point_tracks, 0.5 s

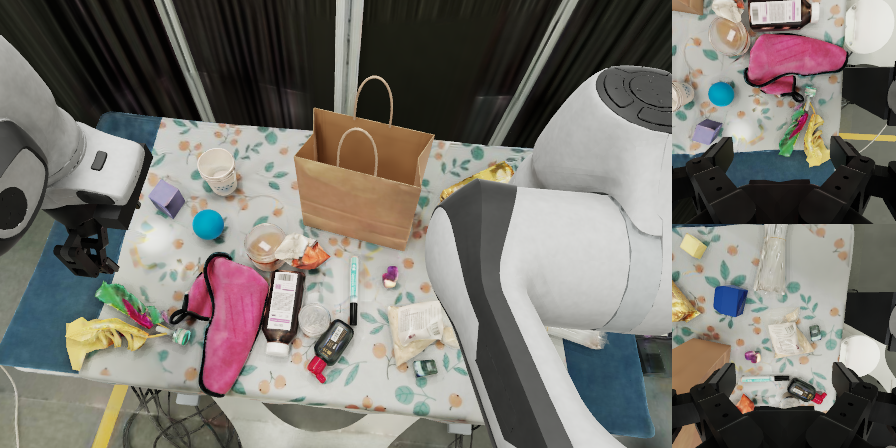R 201 58 594, -1 43 90, -8 90 -43, 85. L -284 14 611, 0 43 90, -12 89 -43, 85. Camera 866, 0 -46 -89
0: (528.4, 229.9, 0.485)
1: (490.0, 231.8, 0.616)
2: (495.3, 308.8, 0.571)
10: (75.5, 189.3, 0.503)
11: (108.1, 272.2, 0.588)
12: (133.6, 200.2, 0.634)

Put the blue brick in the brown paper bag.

0: (517.4, 217.1, 0.577)
1: (489.3, 222.5, 0.708)
2: (487.4, 287.2, 0.662)
